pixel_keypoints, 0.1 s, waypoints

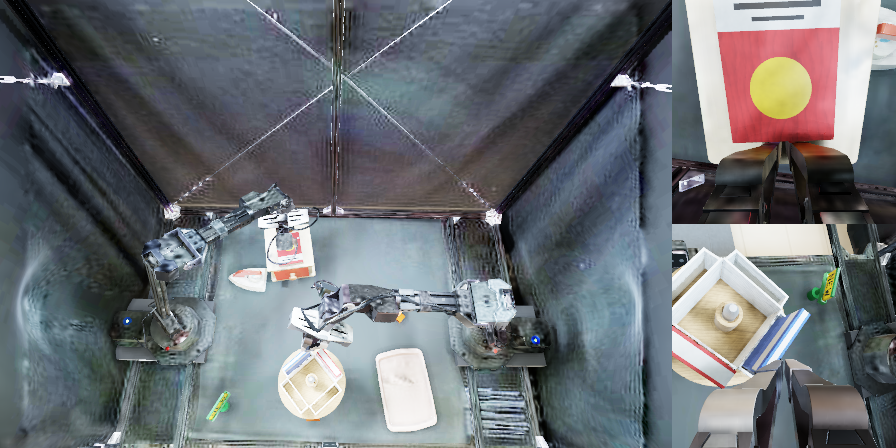R -72 293 905, -46 66 60, -89 -37 -27, 0. L -161 25 1243, -2 47 88, -99 12 -9, 0. Camera 1256, 2 -44 -90

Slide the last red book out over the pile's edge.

R495645475475682480467681475 L448482492449511492455510492
